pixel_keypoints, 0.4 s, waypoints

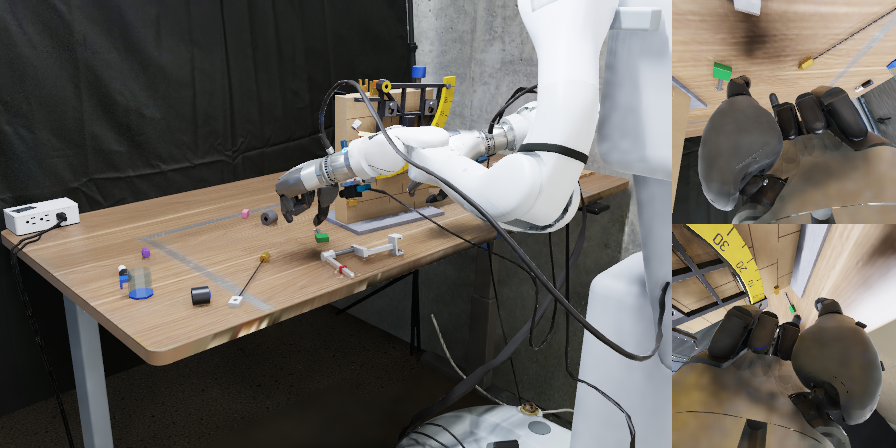R 180 -61 1442, -55 52 65, 84 33 44, 32, tips -81 -142 224, -78 -183 224, -38 -138 130, -17 -140 127, 0 -149 119. L -66 -6 1365, -7 86 51, -99 -12 6, 41, tips -58 145 220, -58 196 221, -22 149 125, -2 151 121, 15 158 110. Camera 496, 0 -95 -32

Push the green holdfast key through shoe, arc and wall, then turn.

R536449454505489477532491472t499502500i499498500 L444419452422502447449518427t500500500l500500500
